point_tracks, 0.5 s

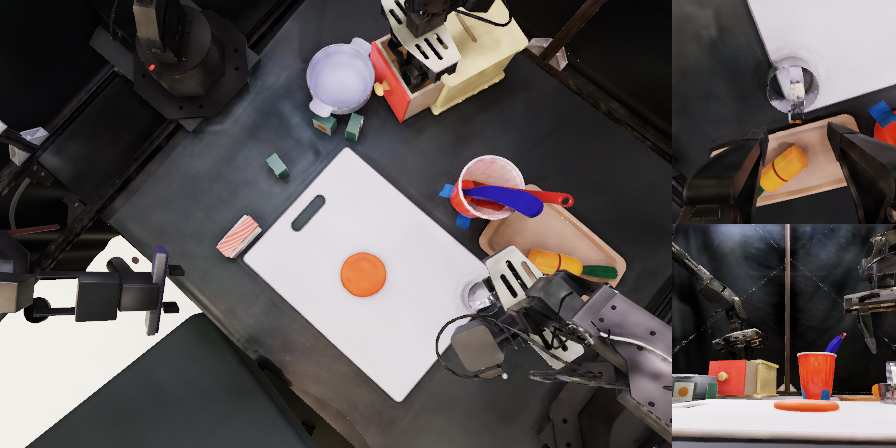R 243 108 584, 1 13 99, -52 -85 12, 45. L 125 -241 665, 15 29 94, -47 -82 33, 20. Camera 705, -2 -13 -99
0: (545.5, 304.6, 0.465)
1: (516.9, 318.4, 0.580)
2: (491.3, 279.2, 0.588)
10: (413.8, 22.8, 0.552)
11: (405.2, 69.8, 0.672)
12: (417.9, 86.8, 0.659)

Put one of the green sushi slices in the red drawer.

0: (545.5, 304.5, 0.465)
1: (516.7, 318.1, 0.580)
2: (491.5, 279.5, 0.588)
10: (413.4, 24.1, 0.554)
11: (402.4, 68.0, 0.676)
12: (419.2, 90.6, 0.659)
